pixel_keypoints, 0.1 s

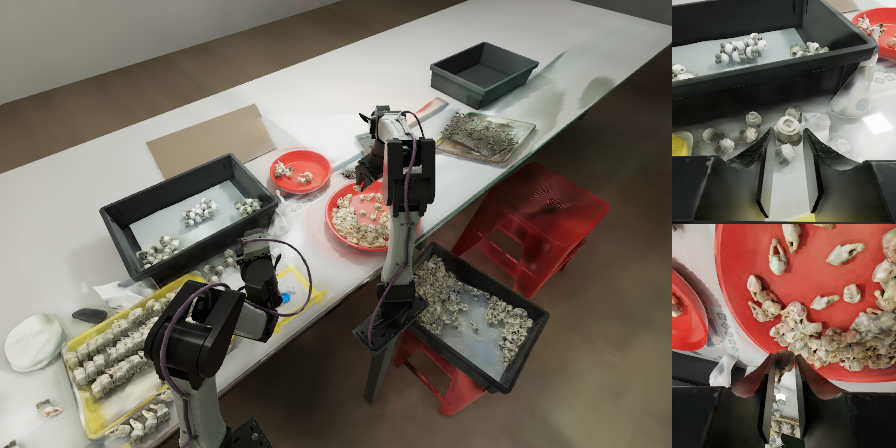R 81 -118 1053, -12 47 87, 60 73 -31, 18. L -225 70 907, -41 -68 61, 91 -28 30, 25. Camera 837, 0 -65 -76

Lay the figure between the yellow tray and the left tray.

R534409461517439460521446468 L419594469411537469403539474
